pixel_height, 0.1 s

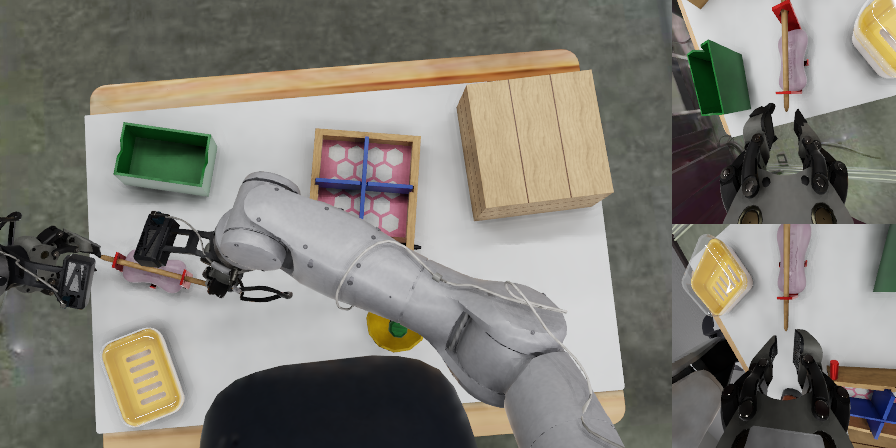R -171 1242 139, -36 92 -16, 23 25 94, 21. L -363 1272 169, 61 76 22, -21 42 -88, 24. Camera 1345, 0 99 17, 100 0 0

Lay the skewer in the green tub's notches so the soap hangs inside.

R240271112503504501501 L079256096500498503499
